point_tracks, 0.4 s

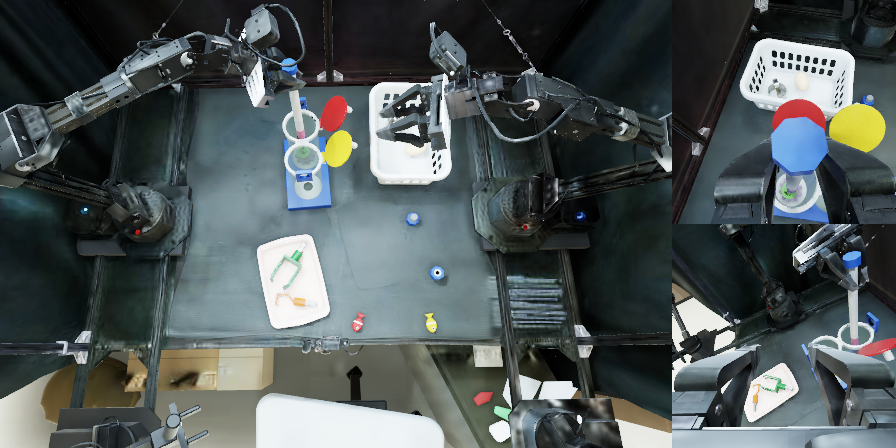R 80 -169 667, -92 7 38, 19 -77 61, 43. L -74 -285 790, 82 -4 57, 24 93 -28, 14. Camera 1021, 0 -29 -96
0: (458.7, 109.6, 0.621)
1: (381.6, 134.8, 0.647)
2: (385.9, 111.5, 0.686)
10: (240.2, 68.1, 0.721)
11: (300.1, 86.6, 0.785)
12: (296.4, 72.3, 0.795)

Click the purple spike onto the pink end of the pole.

0: (458.1, 109.1, 0.623)
1: (381.2, 134.0, 0.650)
2: (385.9, 110.7, 0.689)
10: (241.1, 71.5, 0.732)
11: (299.4, 85.8, 0.799)
12: (297.1, 77.5, 0.804)
